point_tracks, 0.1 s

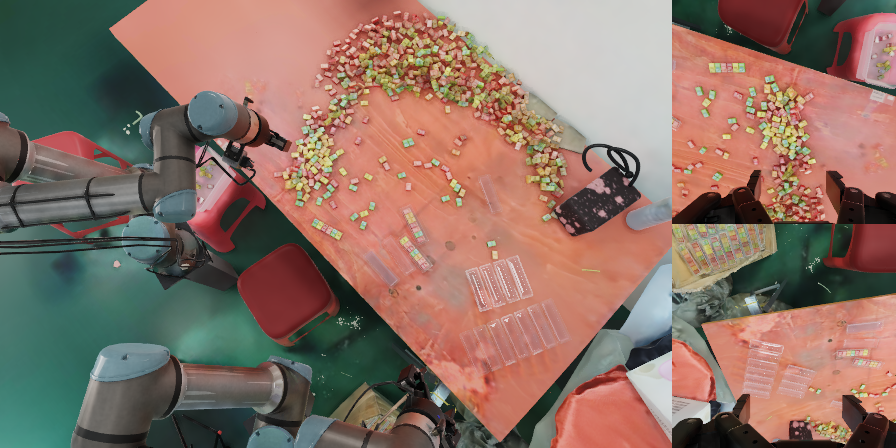R 196 328 855, 39 -5 92, -56 -81 19, 88. L -154 -212 1075, 23 -4 97, -86 -47 18, 65. Camera 1329, 0 -23 -97
0: (423.4, 419.5, 0.744)
1: (452.4, 415.4, 0.845)
2: (419.5, 367.2, 0.865)
10: (253.6, 130.2, 0.959)
11: (259.5, 131.0, 1.083)
12: (288.1, 145.8, 1.068)

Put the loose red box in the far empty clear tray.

10: (289.7, 156.1, 1.040)
11: (291.0, 163.4, 1.162)
12: (308.2, 164.9, 1.156)
